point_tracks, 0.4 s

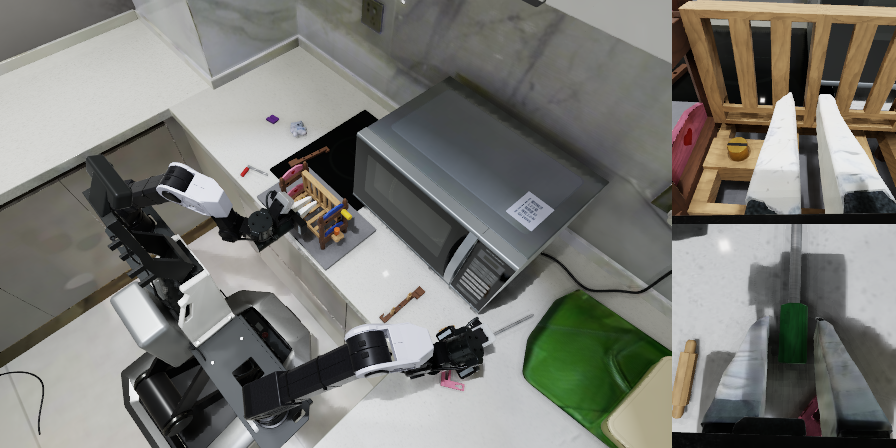R 332 305 965, 69 8 72, 41 78 -48, 30. L -69 -58 1077, 74 -56 38, 67 64 -38, 14. Camera 989, 0 -53 -85
0: (447.2, 355.3, 0.879)
1: (464.8, 338.2, 0.977)
2: (476.4, 357.0, 0.954)
10: (276.0, 227.5, 1.032)
11: (314.8, 207.0, 1.071)
12: (306.8, 199.3, 1.084)

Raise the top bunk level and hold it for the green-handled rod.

0: (446.7, 354.1, 0.881)
1: (468.0, 342.5, 0.972)
2: (472.6, 350.1, 0.962)
10: (276.1, 227.4, 1.032)
11: (314.9, 206.9, 1.071)
12: (306.8, 199.2, 1.084)
